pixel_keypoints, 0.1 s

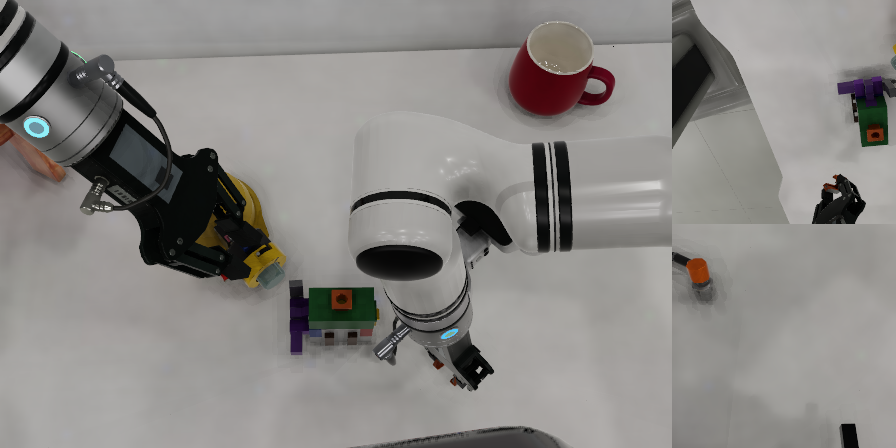R 109 131 698, 22 44 87, 65 61 -47, 29. L -72 18 532, 58 55 60, 23 -82 53, 22. Camera 775, 0 -43 -90

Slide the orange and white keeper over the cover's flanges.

R596635485584682483617719494 L275386500409507498393571502
